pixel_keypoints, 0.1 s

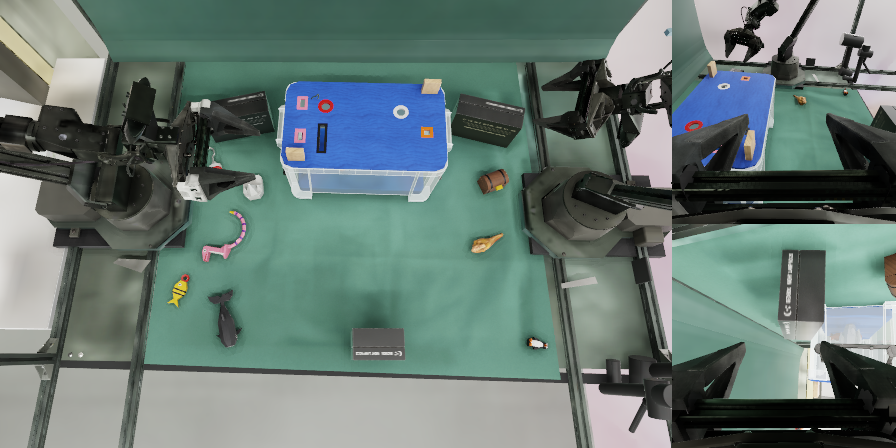R 427 -244 856, -68 -7 73, -33 92 -22, 74. L -139 -112 650, 100 2 5, 0 93 -37, 74. Camera 873, -1 -30 -95

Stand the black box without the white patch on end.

R770317518708301515698362510 L334389500409433500414355500
